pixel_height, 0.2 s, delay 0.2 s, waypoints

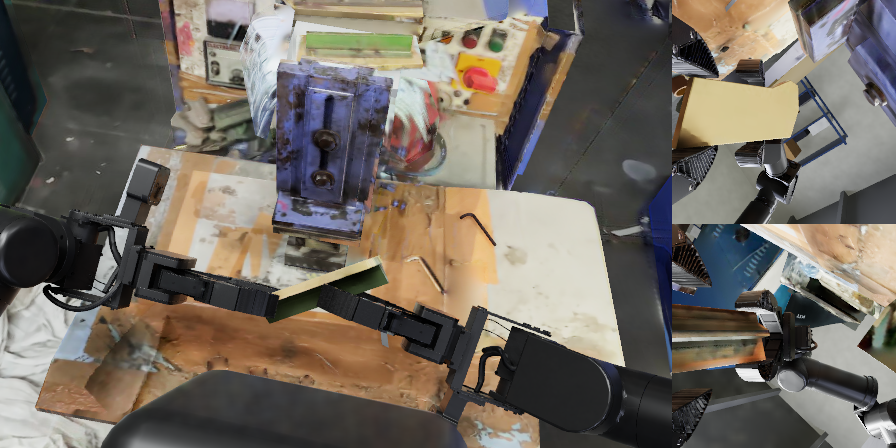R 32 663 404, -95 -10 31, -10 -82 -57, 88. L -24 678 395, 98 3 -22, -10 -82 -56, 60. Camera 841, 6 80 60, 100 -7 0

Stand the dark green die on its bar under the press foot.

R389305190499501500501 L275305160502498503486
